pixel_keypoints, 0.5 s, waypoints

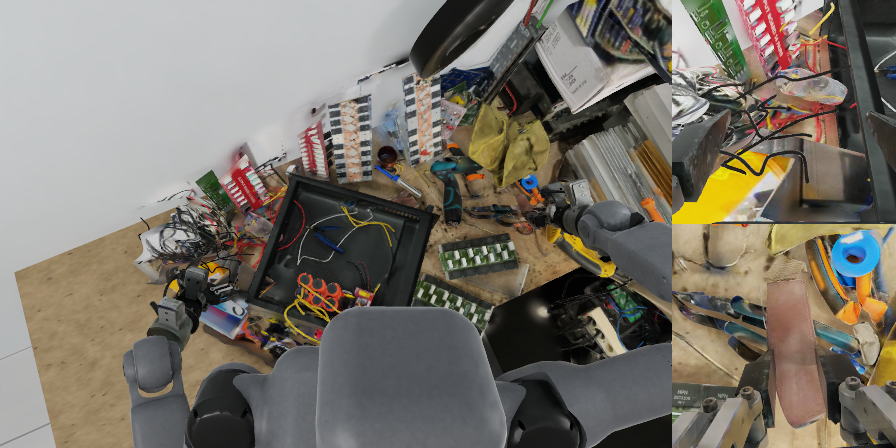R 499 -30 1252, -14 -10 98, 94 -33 10, 28. L -267 88 1115, 22 -57 79, 96 27 -8, 88. Camera 1267, -1 -32 -95

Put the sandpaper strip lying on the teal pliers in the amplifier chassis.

R681487428647488433658478434
